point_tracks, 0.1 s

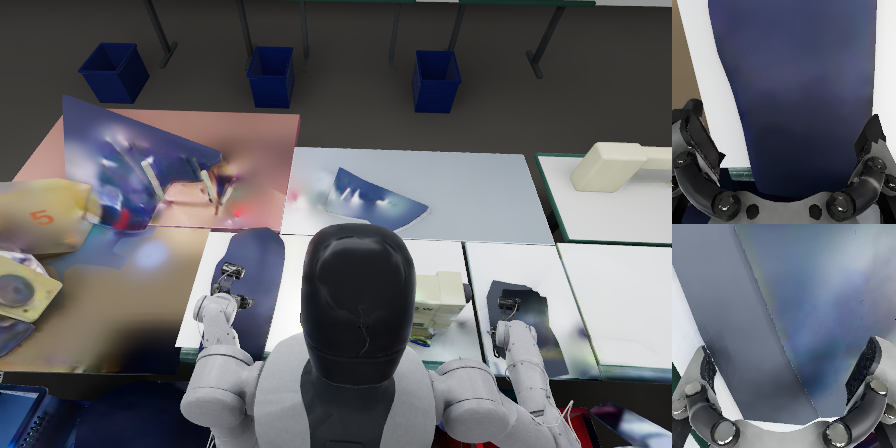R 631 394 1285, 38 23 90, 92 5 -40, 121. L -350 249 1225, -7 2 100, 96 28 7, 120. Camera 1301, 0 -57 -82
0: (512.8, 334.6, 1.177)
1: (489.3, 329.6, 1.312)
2: (532.5, 336.3, 1.257)
10: (226.5, 303.3, 1.105)
11: (254.4, 301.6, 1.230)
12: (214.6, 290.8, 1.220)

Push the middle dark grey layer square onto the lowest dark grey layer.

0: (513.1, 334.2, 1.177)
1: (489.6, 329.1, 1.312)
2: (532.8, 335.8, 1.257)
